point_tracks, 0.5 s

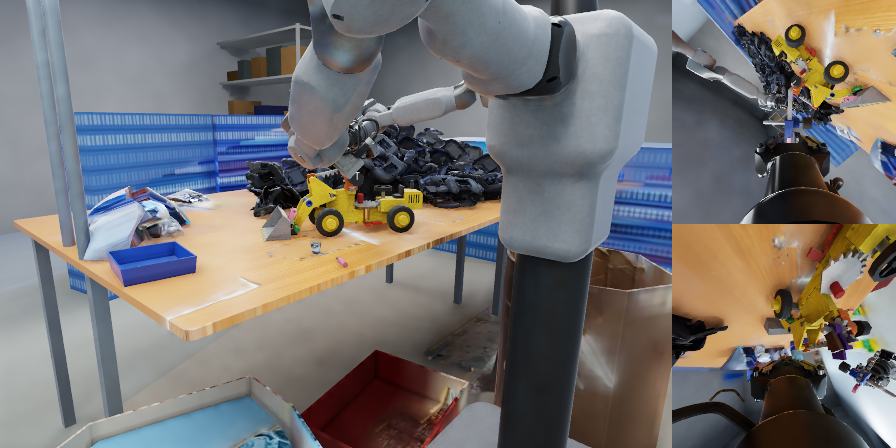R -76 -155 1226, -68 58 -45, 54 -1 -84, 0. L -32 -207 981, -1 -23 97, -68 72 16, 20. Camera 295, 0 -97 -23
0: (337.8, 147.5, 1.280)
1: (307.2, 169.4, 1.234)
2: (310.7, 168.6, 1.218)
10: (320.9, 133.6, 0.864)
11: (316.1, 139.0, 0.984)
12: (327.9, 125.7, 0.978)

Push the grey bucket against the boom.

0: (328.1, 165.3, 1.291)
1: (297.2, 188.9, 1.254)
2: (299.9, 188.2, 1.236)
10: (323.0, 124.5, 0.845)
11: (318.4, 138.5, 0.965)
12: (323.5, 131.0, 0.965)
